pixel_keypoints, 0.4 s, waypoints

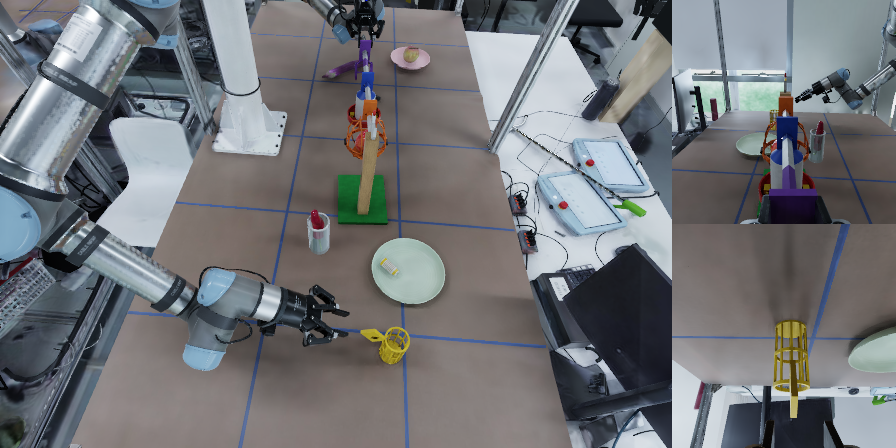R 16 232 814, 84 36 41, 7 -82 57, 45. L 102 -625 1210, -1 96 -28, -100 -2 -2, 38. Camera 996, 2 -57 -82

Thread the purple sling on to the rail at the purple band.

R462628500506671497508627502 L530204472527246471533247471
